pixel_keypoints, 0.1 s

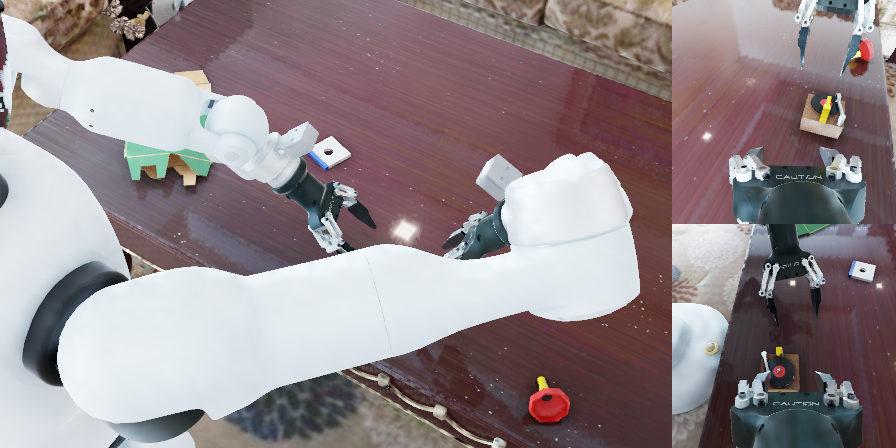R 156 55 1194, -47 31 83, 51 -67 54, 62. L 53 32 1282, 69 59 42, -24 73 -63, 77. Camera 1064, 0 -63 -78

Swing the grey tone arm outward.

R650528510591592509615534510 L477451506523545510531483509
